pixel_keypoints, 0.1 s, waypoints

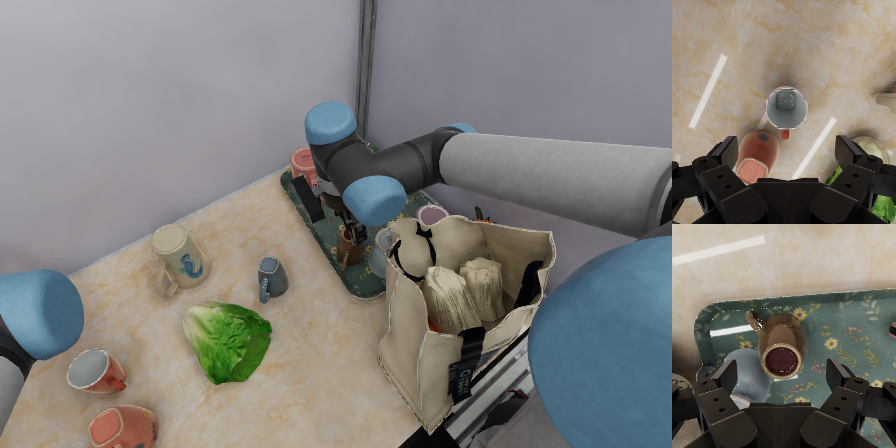R 25 4 776, 12 54 84, -43 -73 53, 78. L -435 182 538, 0 59 81, 39 -75 54, 85. Camera 757, 0 -59 -81

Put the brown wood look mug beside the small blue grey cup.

R510456515527532512504481515 L147637502237635503176738498
